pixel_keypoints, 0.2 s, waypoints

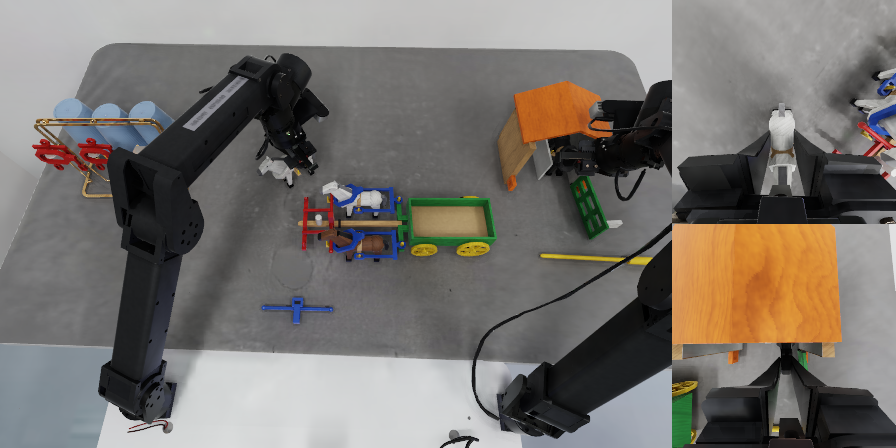R 469 -111 728, 5 1 100, 100 5 -5, 13. L -81 -135 794, 16 33 93, 59 73 -36, 28. Camera 717, -2 -43 -90

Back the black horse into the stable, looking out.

R789395500738413500750414501 L445355500467412503456395497
